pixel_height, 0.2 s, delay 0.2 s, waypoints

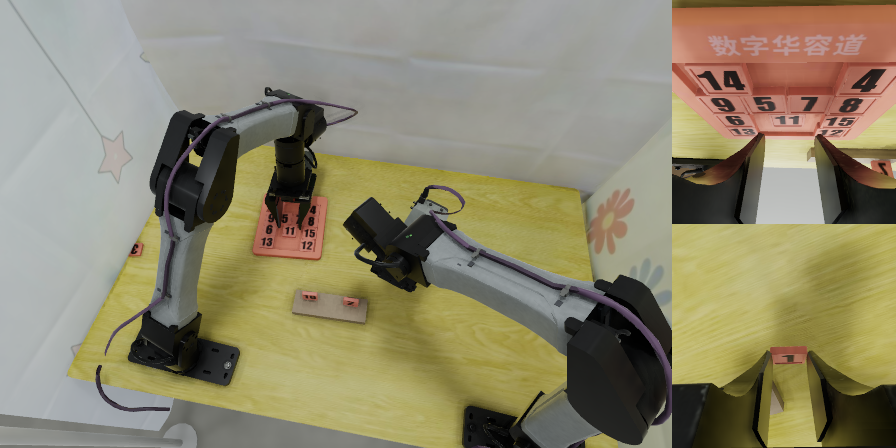R 115 709 299, 20 86 47, 87 6 -49, 29. L -99 746 430, -4 96 -27, 99 1 -11, 41. Camera 781, 0 87 49, 100 0 0

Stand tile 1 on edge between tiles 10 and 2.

R354267106557479473490 L290221035501501501499
